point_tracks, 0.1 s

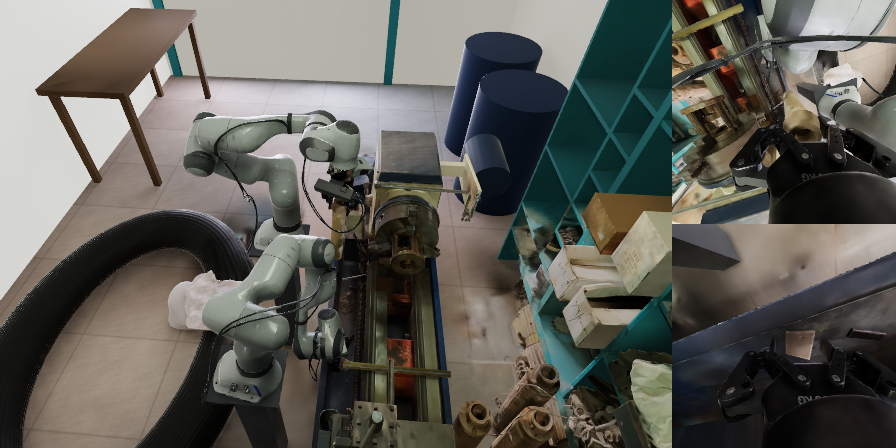R 24 587 1786, 17 74 65, 45 -64 62, 78. L 11 -50 1461, -7 67 73, -91 -34 23, 61. Camera 1706, 0 -70 -72
0: (336.8, 347.1, 1.708)
1: (336.4, 372.8, 1.756)
2: (346.5, 353.2, 1.816)
10: (341.9, 183.9, 1.373)
11: (328.5, 205.8, 1.471)
12: (350.0, 213.6, 1.452)

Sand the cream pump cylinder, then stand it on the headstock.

0: (337.8, 347.3, 1.707)
1: (336.5, 372.5, 1.757)
2: (345.7, 352.6, 1.819)
10: (341.8, 183.8, 1.373)
11: (333.7, 207.7, 1.466)
12: (344.7, 211.7, 1.456)
